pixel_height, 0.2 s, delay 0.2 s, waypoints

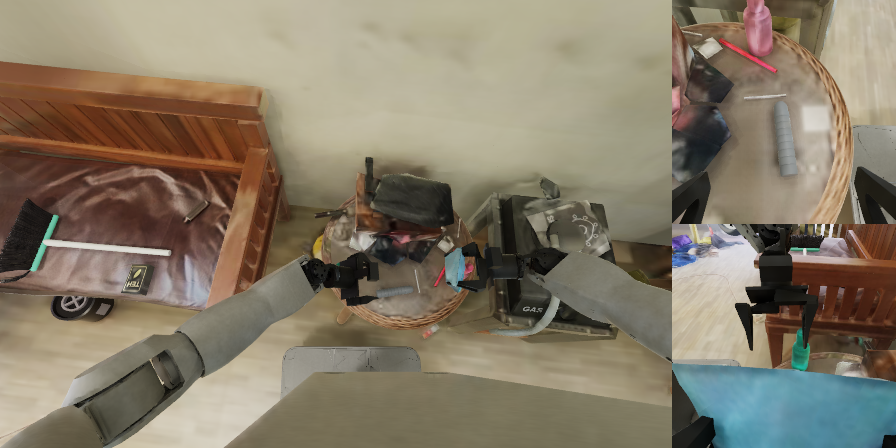R 285 802 197, -96 29 2, 2 -1 100, 66. L 104 919 189, 78 62 3, 3 1 -100, 89. Base. Head 0 68. Camera 1115, 0 93 37, 100 0 0

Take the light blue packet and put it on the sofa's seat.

R419271323500500503487 L355277258500507472501 B500500500
